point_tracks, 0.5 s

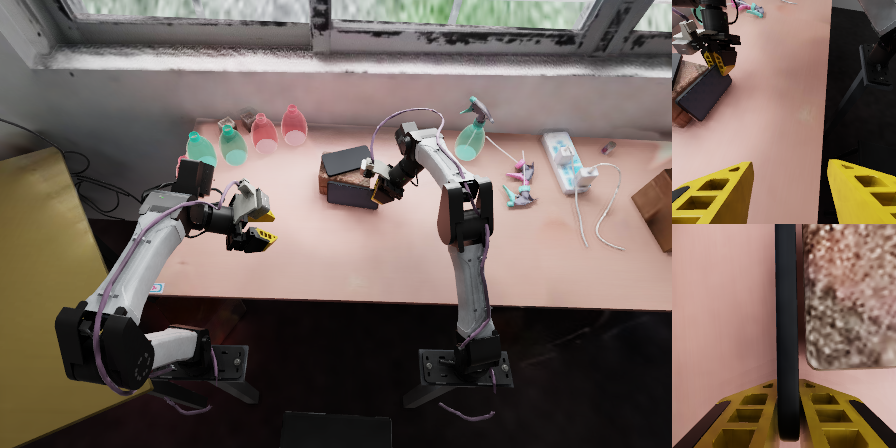R 113 -77 1088, -56 50 66, 15 -72 67, 9. L -141 9 818, 83 17 53, 20 80 -56, 49. Camera 943, 2 -51 -86
0: (404.1, 172.0, 1.008)
1: (375.3, 200.4, 1.078)
2: (376.1, 193.6, 1.097)
10: (214.5, 218.6, 0.755)
11: (272.1, 241.7, 0.799)
12: (268.9, 215.6, 0.838)

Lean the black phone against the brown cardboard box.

0: (404.1, 172.3, 1.010)
1: (375.0, 204.8, 1.068)
2: (376.6, 190.2, 1.110)
10: (214.5, 218.6, 0.755)
11: (272.2, 241.9, 0.798)
12: (268.9, 215.4, 0.838)
